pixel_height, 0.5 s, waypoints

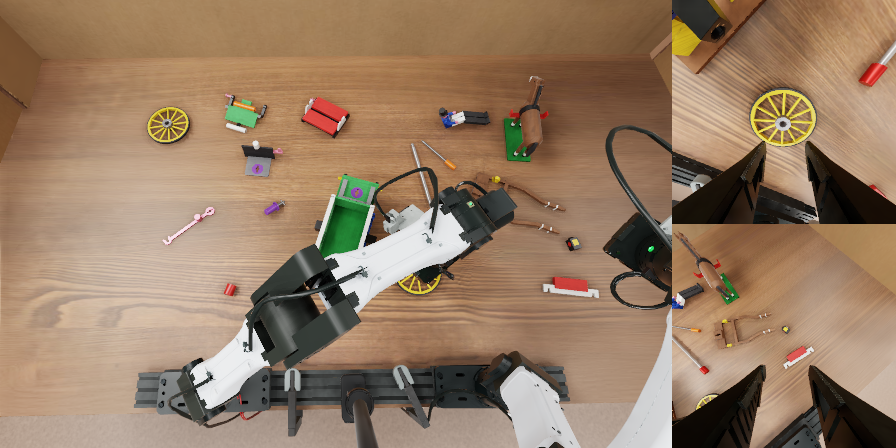R 444 554 156, 33 85 41, 78 0 -63, 47. L 167 719 166, 1 100 0, 79 -1 61, 42. Camera 791, 0 95 32, 100 0 0

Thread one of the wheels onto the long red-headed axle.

R634244236500500500501 L421268042499505501501
